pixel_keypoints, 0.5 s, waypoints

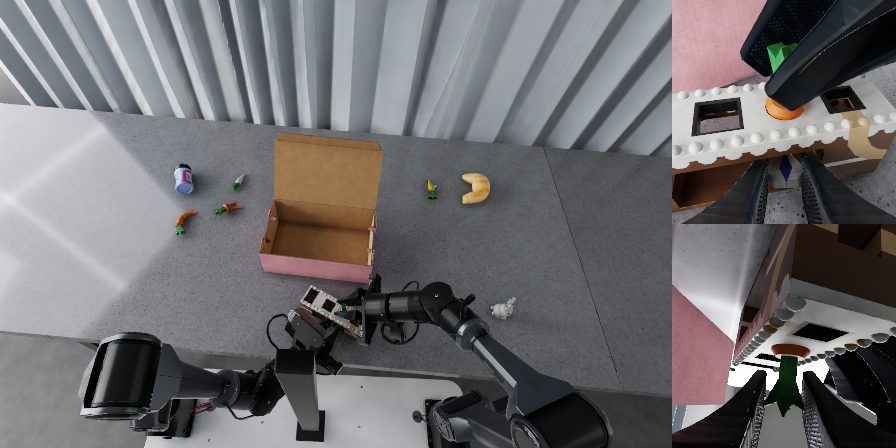R 15 182 790, -77 16 62, -21 85 -48, 20. L -6 230 817, 59 -34 73, 76 55 -36, 20. Camera 834, 3 -56 -83

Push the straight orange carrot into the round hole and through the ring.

R555627501510611505504646497 L460704494506667493488643500
